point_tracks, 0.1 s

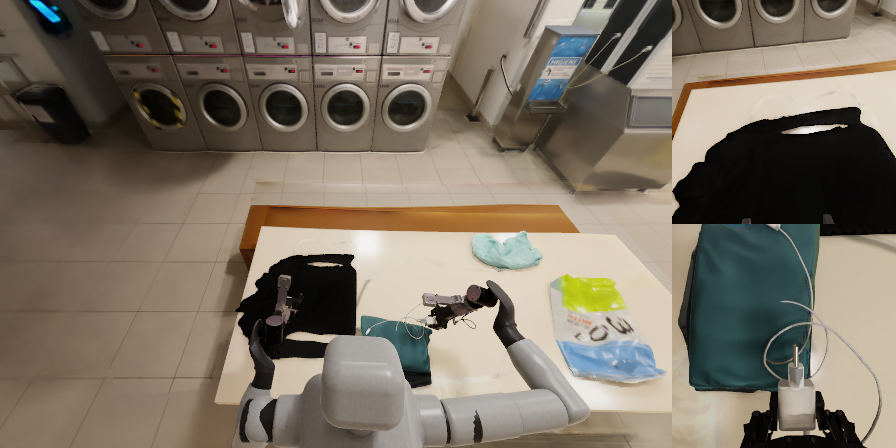R 385 390 1100, -43 57 70, 9 -74 67, 33. L -189 304 1169, 8 -23 97, 99 11 -6, 71. Camera 1289, 0 -67 -74
0: (453.5, 310.5, 1.017)
1: (432.7, 327.6, 1.083)
2: (430.8, 314.7, 1.118)
10: (284.2, 310.2, 1.053)
11: (302.1, 296.5, 1.167)
12: (281.3, 293.9, 1.172)

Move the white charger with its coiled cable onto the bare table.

0: (468.4, 306.9, 1.025)
1: (445.4, 319.6, 1.104)
2: (446.1, 310.4, 1.130)
